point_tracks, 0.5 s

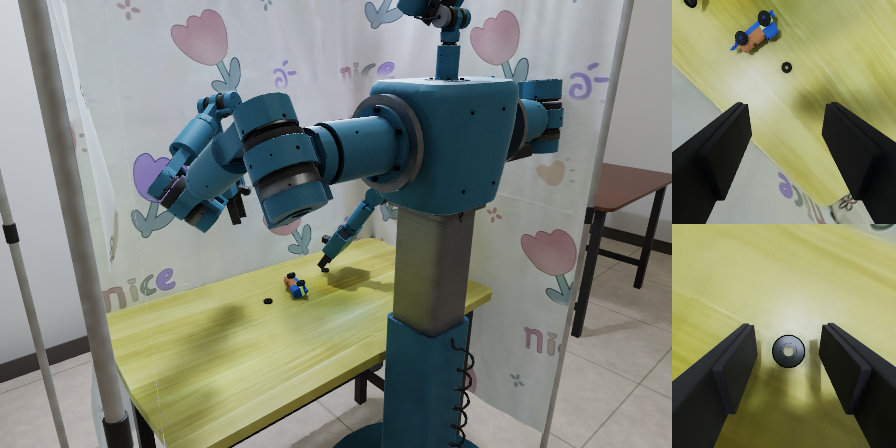R -35 124 1569, -51 70 51, 42 -31 85, 42. L -268 -21 1305, 21 92 32, -7 34 -94, 46. Camera 689, 0 -94 -34
0: (344.1, 236.9, 1.508)
1: (321.1, 265.2, 1.543)
2: (329.3, 258.1, 1.595)
10: (226.5, 174.7, 1.267)
11: (235.4, 220.5, 1.274)
12: (241.8, 212.6, 1.336)

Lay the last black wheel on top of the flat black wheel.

0: (343.9, 241.5, 1.513)
1: (321.0, 269.6, 1.547)
2: (329.1, 262.4, 1.600)
10: (226.7, 173.6, 1.266)
11: (235.7, 219.4, 1.274)
12: (242.2, 211.5, 1.336)
